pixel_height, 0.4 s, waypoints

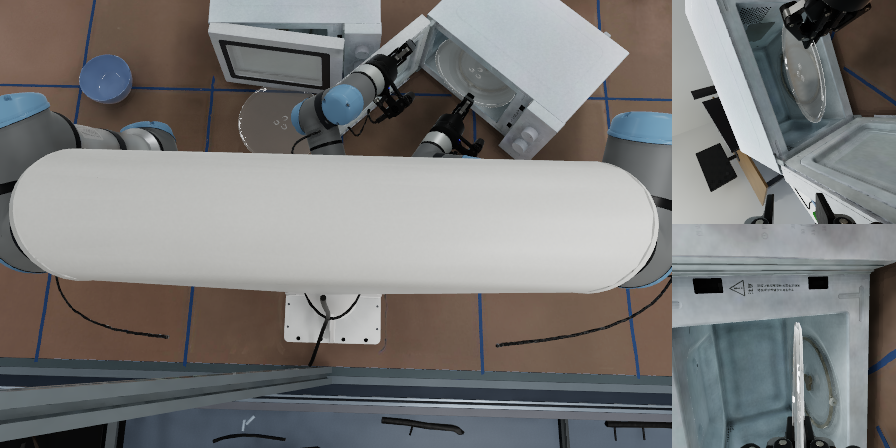R 356 1312 678, 51 31 80, -27 94 -20, 10. L 162 1132 716, 51 46 72, -57 81 -11, 40. Camera 1445, 0 97 24, 100 1 0

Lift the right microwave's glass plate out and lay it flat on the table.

R474102135506484511490 L409052309500496495499
